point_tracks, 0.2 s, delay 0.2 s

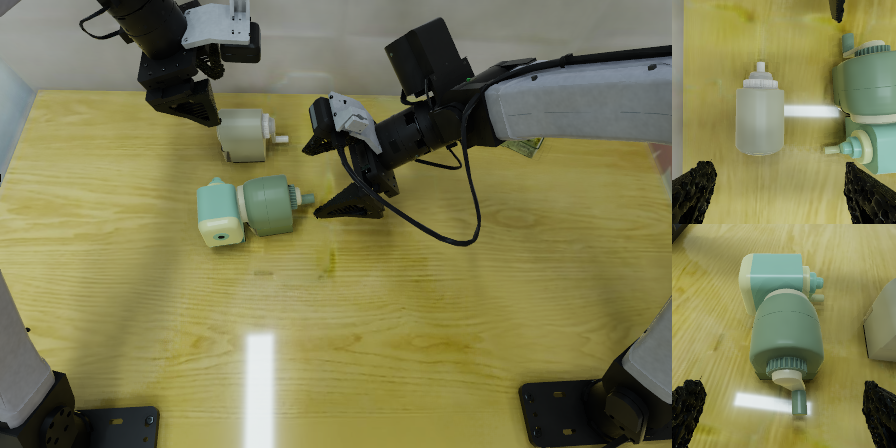R -23 -56 596, -85 37 38, -17 -87 46, 94. L -152 -159 580, 31 42 85, 6 88 -46, 77. Camera 590, 3 -46 -89
0: (404.0, 137.7, 0.551)
1: (325.5, 218.6, 0.570)
2: (311.4, 143.8, 0.623)
10: (149.1, 16.0, 0.477)
11: (209.5, 125.6, 0.557)
12: (214.3, 65.3, 0.602)

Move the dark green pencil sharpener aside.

0: (360.3, 152.5, 0.570)
1: (286.1, 230.3, 0.590)
2: (275.3, 156.2, 0.642)
10: (149.1, 16.0, 0.477)
11: (209.5, 125.7, 0.557)
12: (214.3, 65.2, 0.602)
